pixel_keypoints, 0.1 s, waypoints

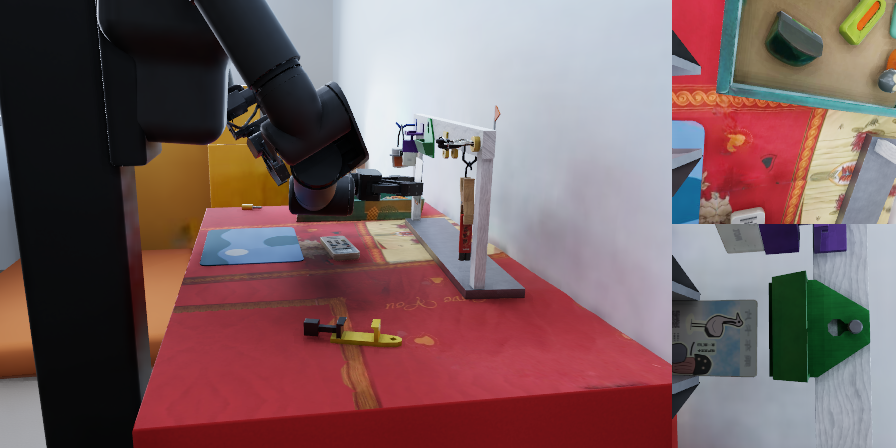R 164 -80 1171, 99 2 10, 9 26 -96, 55. L -130 -111 1361, 51 86 5, 22 -8 -97, 56. Camera 334, 0 -97 -24

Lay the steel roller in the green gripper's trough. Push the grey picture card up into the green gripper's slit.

R520447509573441503580450508 L411374517440432523436438516
